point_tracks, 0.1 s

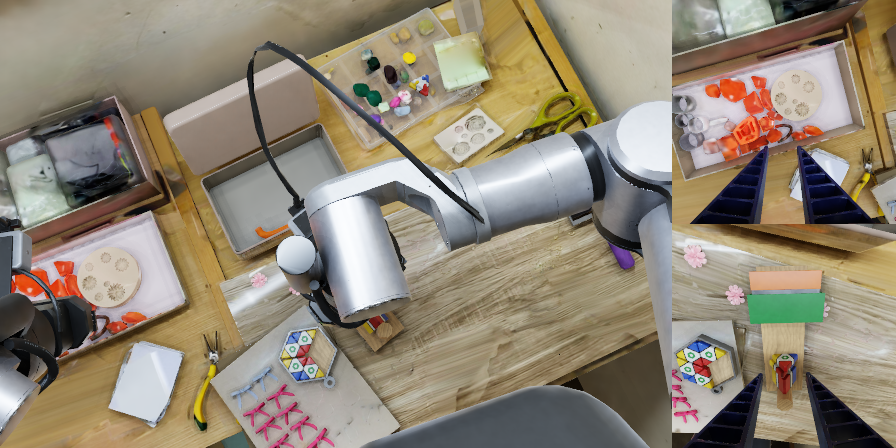R 32 94 893, 0 22 98, 78 -60 14, 45. L -329 107 842, -6 -12 99, 99 -15 4, 30. Camera 957, 0 -22 -97
0: (364.7, 284.5, 0.776)
1: (341.1, 312.9, 0.888)
2: (380.4, 281.7, 0.897)
10: (26.8, 340.2, 0.724)
11: (85.5, 308.8, 0.843)
12: (44.1, 315.2, 0.842)

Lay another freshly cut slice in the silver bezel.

0: (365.6, 286.3, 0.785)
1: (342.1, 314.1, 0.898)
2: (381.1, 283.3, 0.907)
10: (26.6, 340.2, 0.724)
11: (85.2, 308.9, 0.844)
12: (44.1, 315.2, 0.842)
